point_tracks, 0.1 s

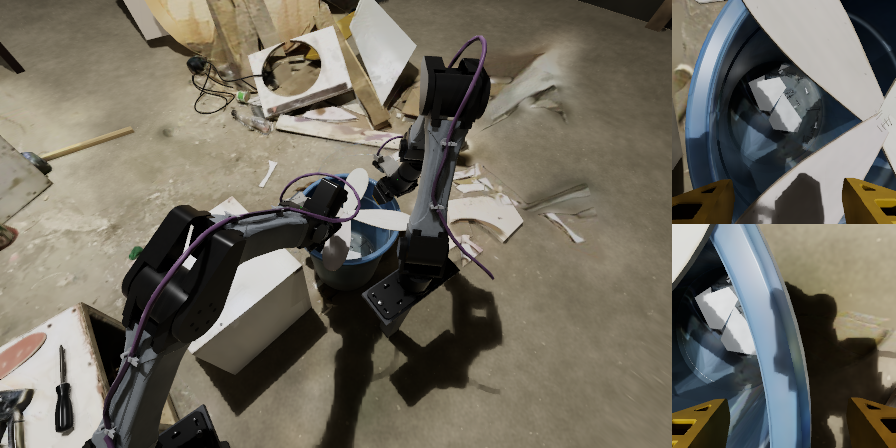R 155 -85 951, -28 38 88, 82 -38 42, 53. L -43 14 796, 2 2 100, 75 -66 0, 48. Camera 697, -1 -55 -84
0: (405.3, 175.7, 0.845)
1: (377.6, 200.2, 0.935)
2: (395.6, 192.0, 0.966)
10: (315.5, 229.3, 0.676)
11: (329.3, 220.7, 0.796)
12: (309.3, 238.2, 0.796)

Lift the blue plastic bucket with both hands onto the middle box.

0: (404.6, 173.7, 0.847)
1: (382.9, 195.7, 0.948)
2: (390.3, 192.2, 0.960)
10: (315.4, 229.2, 0.676)
11: (329.4, 220.7, 0.796)
12: (309.3, 238.3, 0.796)
